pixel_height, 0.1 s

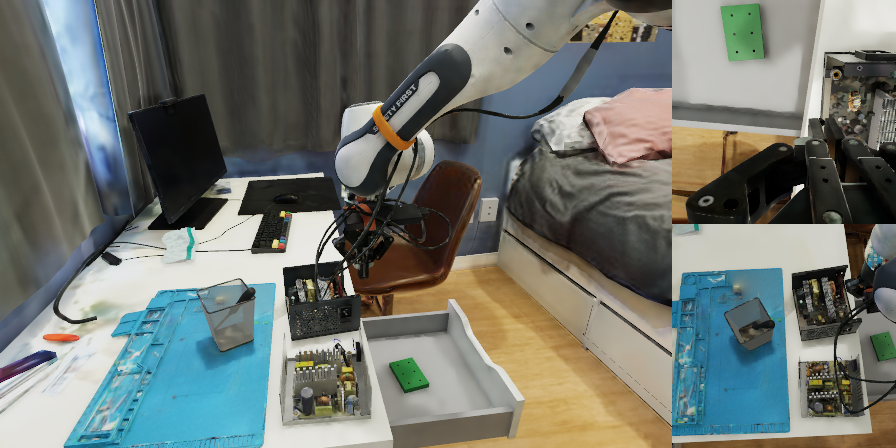R 48 420 705, 0 100 -1, -98 0 -21, 4. Camera 535, -1 40 92, 100 2 0

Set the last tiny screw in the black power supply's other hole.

R354284097500500500496
